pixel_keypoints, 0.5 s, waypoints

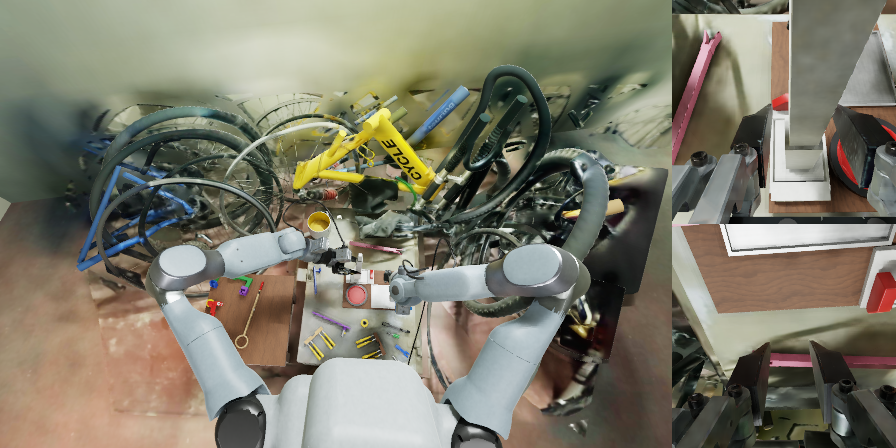R 212 179 1149, 4 -1 100, -100 -5 4, 28. L 84 160 1126, 77 33 54, -6 89 -45, 38. Camera 1187, -1 -46 -89

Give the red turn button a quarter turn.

R553584501554575501544574501 L485546478512574477512547482
